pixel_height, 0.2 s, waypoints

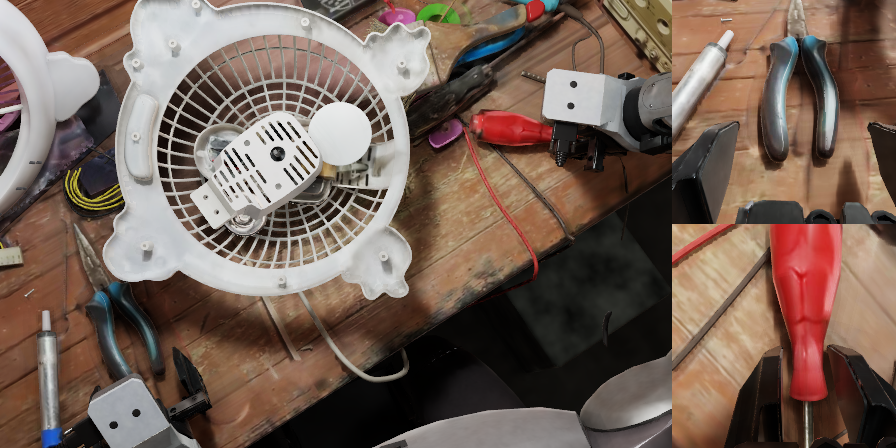R 223 768 271, -42 90 13, 15 -7 99, 24. L -180 749 34, -37 57 73, 90 1 44, 71. Camera 782, 0 97 23, 100 0 0

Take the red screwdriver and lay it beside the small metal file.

R558136014500500500485 L139377033500500499501
